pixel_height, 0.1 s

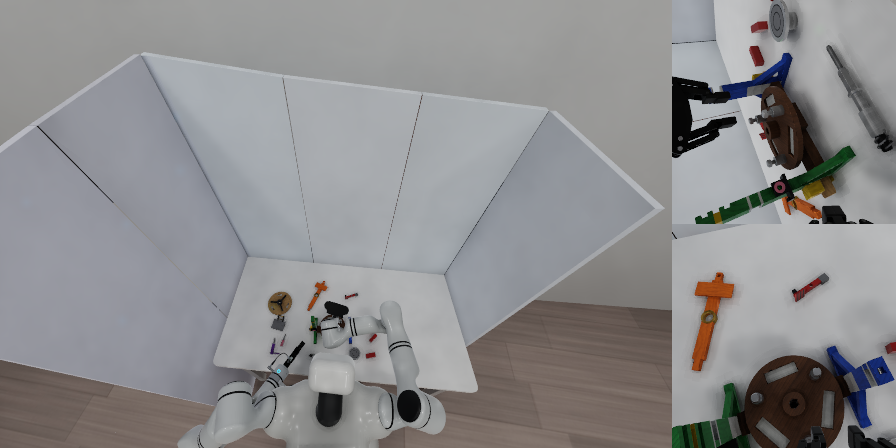R -17 1209 358, 6 96 28, 95 3 -31, 27. L -179 1261 321, 46 39 80, -40 89 -21, 0. Camera 1334, -1 77 63, 100 2 0

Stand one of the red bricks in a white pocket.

R345333134498510500499 L302344073500500500500
